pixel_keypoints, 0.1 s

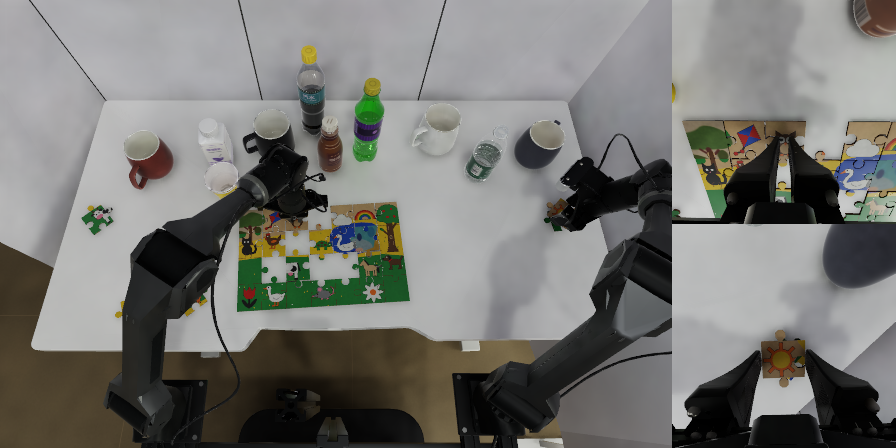R 497 -29 895, -18 18 97, 70 -67 26, 55. L -90 -17 914, -1 39 92, 100 -5 3, 10. Camera 850, 0 -40 -92

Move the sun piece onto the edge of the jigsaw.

R772460500718496501736465499 L455451498467488498453489499
